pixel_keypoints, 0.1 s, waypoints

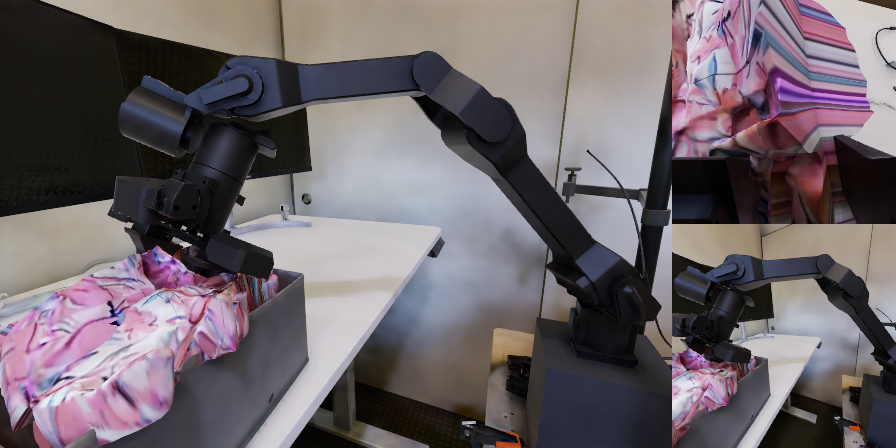R -180 80 336, -36 92 -15, -87 -28 40, 40. Camera 288, -3 -97 -23

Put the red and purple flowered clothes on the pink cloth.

R372463502349643496302603509
